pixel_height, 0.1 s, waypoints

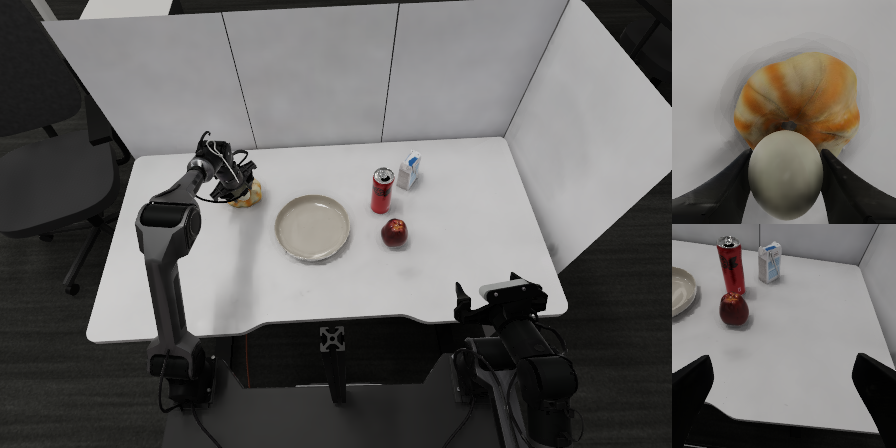R 271 713 299, -8 48 87, 99 -8 14, 100. L -294 897 667, 2 98 21, 71 -16 68, 46. Camera 953, -2 85 53, 100 3 0

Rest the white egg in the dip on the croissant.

R487285240 L240190063500501500494
